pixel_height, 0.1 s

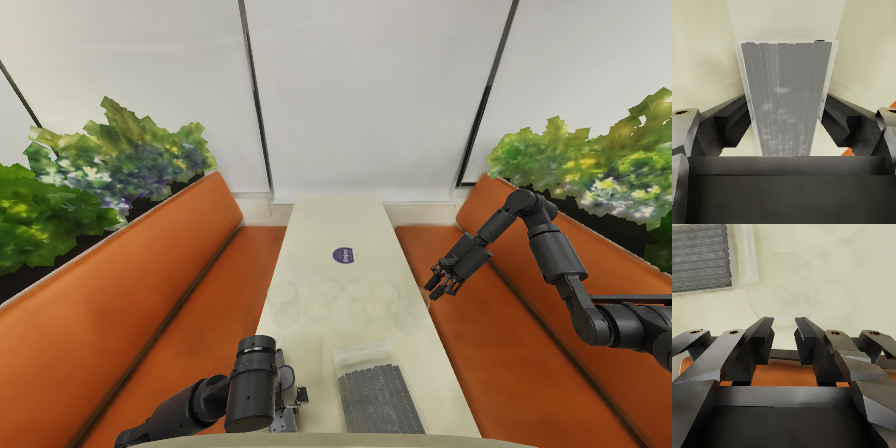R 301 549 490, -43 90 -3, -7 0 100, 23. L -133 690 228, -4 100 9, -94 0 -35, 62. Base. Camera 703, 0 53 85, 100 0 0

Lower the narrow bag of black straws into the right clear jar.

R432291154500500500502 L280414015500500500459 B500500500
